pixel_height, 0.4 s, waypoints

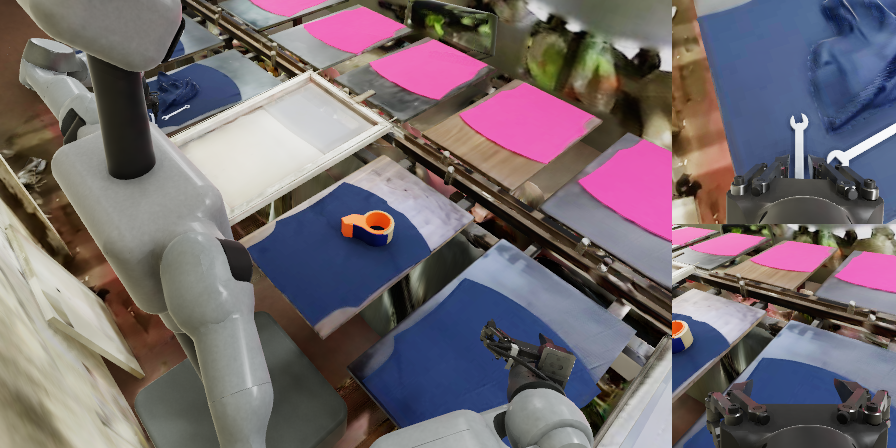R 345 749 398, 25 58 78, 95 2 -32, 89. L -688 983 1393, -13 92 38, 94 -1 34, 23. Camera 997, 0 75 66, 100 -1 0

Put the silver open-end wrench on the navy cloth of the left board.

L151110054501500500501
